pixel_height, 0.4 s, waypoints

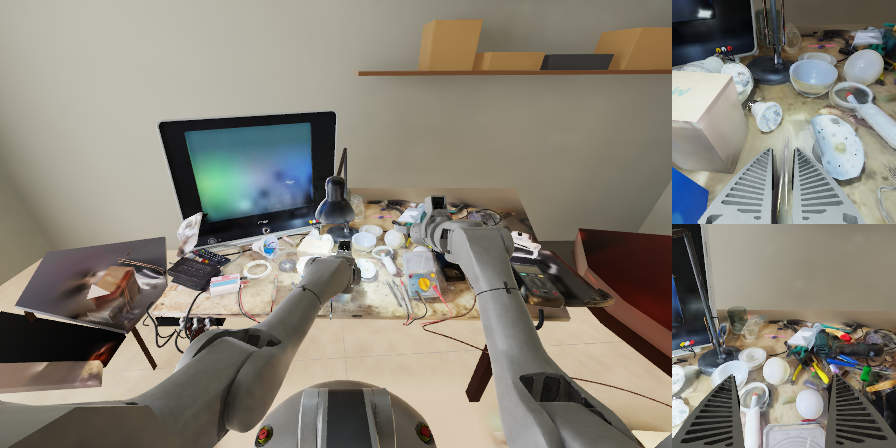R 256 452 754, 0 45 89, 100 -1 0, 119. L 32 623 735, 8 64 76, 99 1 -10, 26. Base. Camera 642, 0 50 86, 100 0 0

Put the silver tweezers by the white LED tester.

R416227190500500500499 L347272018500501499493 B500500500
